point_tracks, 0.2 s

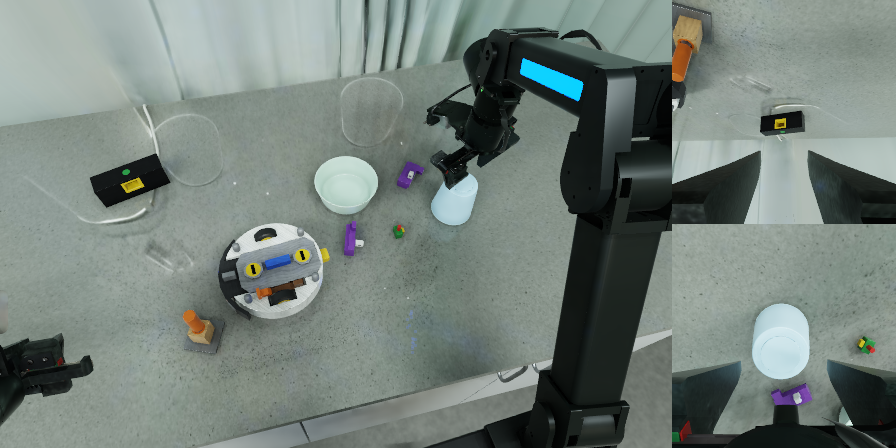R 228 -89 752, -1 52 85, -80 51 -32, 77. L -340 140 496, -13 -23 96, -98 14 -10, 36. Camera 713, 1 -52 -85
0: (487.9, 123.6, 0.650)
1: (485.3, 160.2, 0.768)
2: (446.3, 186.3, 0.737)
10: (-30.8, 413.5, 0.380)
11: (15.4, 349.5, 0.493)
12: (66.4, 341.3, 0.499)

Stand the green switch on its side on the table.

0: (474.2, 125.4, 0.639)
1: (468.5, 158.8, 0.761)
2: (439.9, 192.4, 0.723)
10: (-30.6, 413.6, 0.380)
11: (15.2, 349.5, 0.493)
12: (66.9, 341.2, 0.499)
